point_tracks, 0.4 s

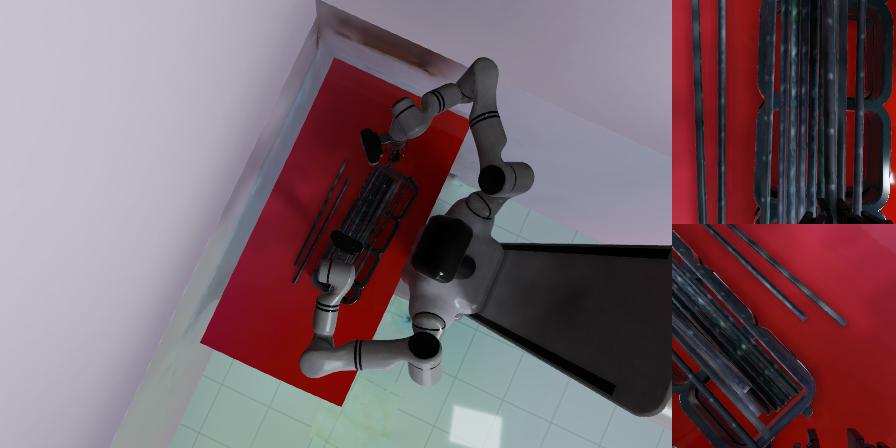R 172 -227 1165, 1 9 100, -30 -95 9, 32. L 18 144 1191, 8 8 99, 88 46 -11, 11. Camera 1326, 0 -4 -100
0: (394.7, 142.4, 1.046)
1: (391.7, 161.5, 1.163)
2: (386.7, 146.5, 1.168)
10: (338.7, 269.0, 1.072)
11: (345.5, 269.8, 1.189)
12: (337.2, 265.4, 1.193)

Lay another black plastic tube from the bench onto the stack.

0: (399.0, 112.1, 1.042)
1: (392.9, 134.5, 1.160)
2: (392.2, 116.5, 1.163)
10: (364.7, 267.2, 1.074)
11: (368.8, 268.5, 1.191)
12: (363.5, 265.5, 1.194)
